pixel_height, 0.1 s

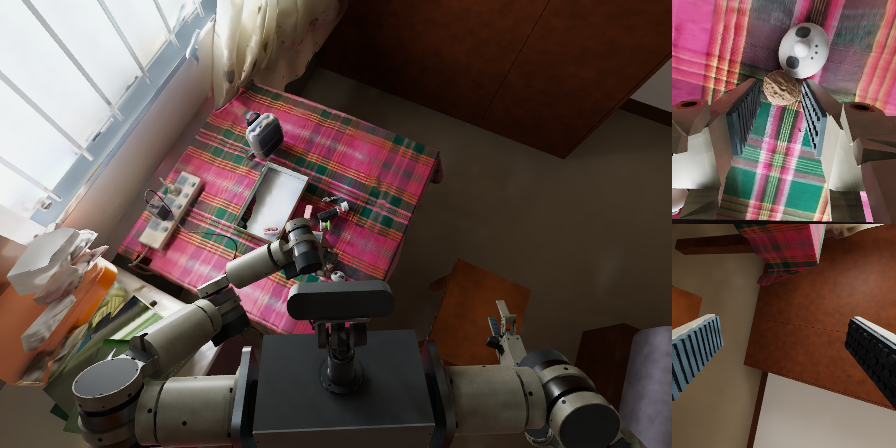R 458 1152 185, -3 39 92, -2 -92 39, 76. L -13 1194 320, 21 98 -4, -22 1 -98, 28. Camera 1248, 1 93 36, 100 -1 0

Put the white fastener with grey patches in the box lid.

L335274054498505497499
